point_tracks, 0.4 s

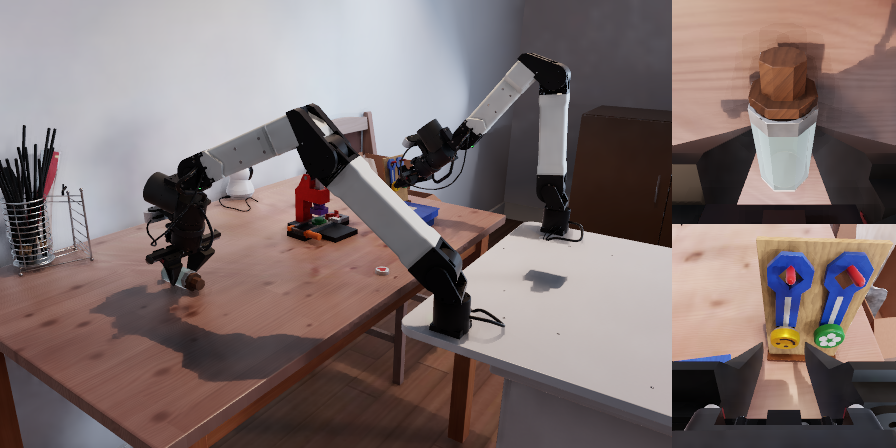R 185 -113 1624, -57 42 71, 68 -25 69, 39. L -309 107 1155, -25 83 51, -62 27 -74, 37. Camera 502, 1 -94 -33
0: (430.9, 162.9, 1.538)
1: (395.4, 186.0, 1.604)
2: (408.0, 181.8, 1.644)
10: (188.6, 228.3, 1.094)
11: (169.5, 282.4, 1.134)
12: (192.9, 272.9, 1.176)

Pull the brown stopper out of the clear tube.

0: (440.7, 154.6, 1.504)
1: (404.1, 178.9, 1.569)
2: (416.8, 174.9, 1.609)
10: (195.3, 199.5, 1.080)
11: (187.7, 252.1, 1.138)
12: (195.6, 248.3, 1.152)
